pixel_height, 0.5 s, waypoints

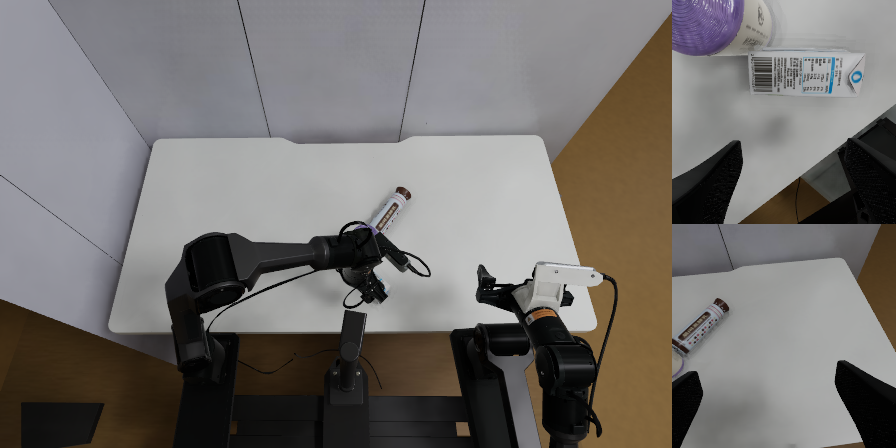R 323 729 264, 0 56 83, 100 6 -3, 100. L 30 871 300, -4 100 8, 69 9 -72, 78. Camera 992, -1 89 45, 100 1 0

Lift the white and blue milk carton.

L369279116493595505501
